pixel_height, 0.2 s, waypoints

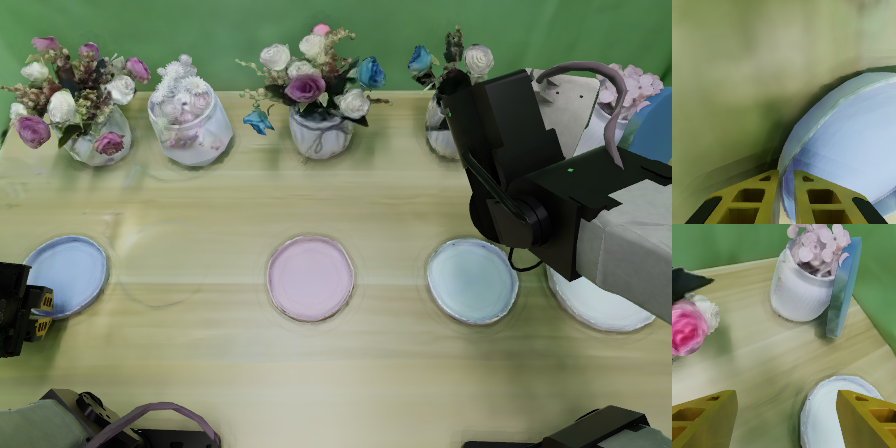R 229 429 300, 54 57 62, 84 -28 -47, 54. L -370 558 178, 5 97 26, 11 -26 96, 5. Camera 575, -1 88 47, 100 1 0

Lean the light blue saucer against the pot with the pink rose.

R516175157501489523500 L041312018500500500495
